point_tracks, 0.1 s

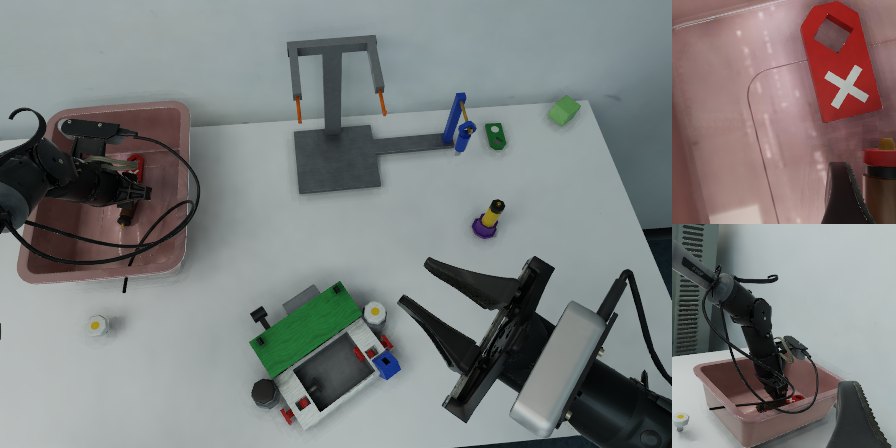R 78 55 404, -82 -54 19, 57 -80 18, 33. L -341 -54 778, 7 3 100, 99 14 -7, 33. Camera 703, 0 -45 -89
0: (557.5, 374.2, 0.380)
1: (411.1, 315.3, 0.399)
2: (444.6, 263.5, 0.409)
10: (81.9, 182.1, 0.658)
11: (141.7, 193.3, 0.776)
12: (110.4, 188.7, 0.780)

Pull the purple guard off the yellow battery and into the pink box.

0: (557.4, 374.4, 0.380)
1: (411.3, 315.1, 0.399)
2: (444.0, 264.3, 0.408)
10: (72.1, 179.2, 0.637)
11: (135.1, 189.9, 0.755)
12: (102.6, 185.4, 0.758)
